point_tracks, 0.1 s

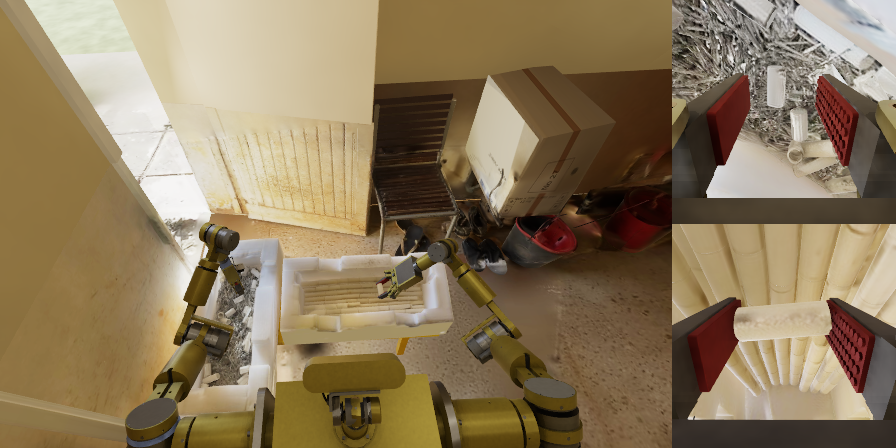R 179 263 1375, -58 53 62, 4 78 -63, 50. L -375 243 1320, 4 63 78, 56 63 -54, 42. Camera 1328, -3 -63 -77
0: (401.8, 276.8, 1.301)
1: (379.8, 282.2, 1.397)
2: (381.9, 297.9, 1.353)
10: (229.3, 271.2, 1.227)
11: (241.5, 293.4, 1.303)
12: (235.0, 281.6, 1.337)

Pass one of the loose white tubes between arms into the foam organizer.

0: (401.8, 276.8, 1.301)
1: (380.0, 283.7, 1.393)
2: (381.7, 296.4, 1.358)
10: (227.1, 271.9, 1.228)
11: (238.6, 294.5, 1.304)
12: (232.5, 282.4, 1.338)
